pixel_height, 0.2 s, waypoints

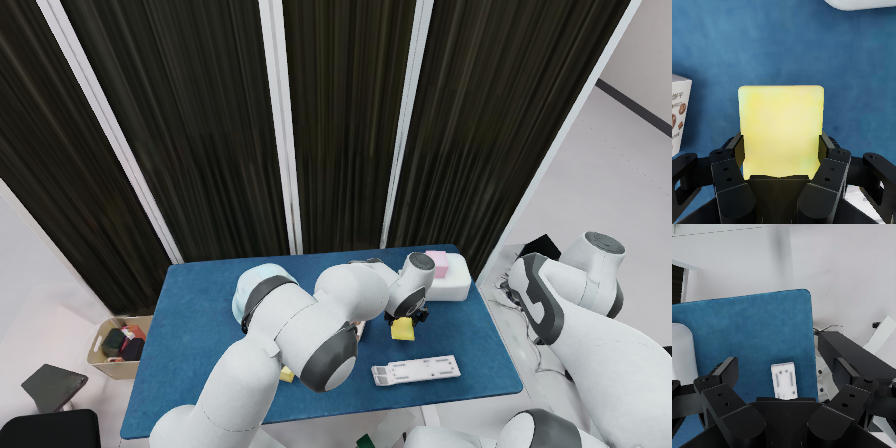R 521 816 429, 0 100 0, 0 0 -100, 85. L 236 1039 551, -1 100 -1, 100 1 -4, 62. Camera 1106, 1 72 69, 100 -2 0

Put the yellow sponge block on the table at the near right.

R531325290 L405324052502498500501
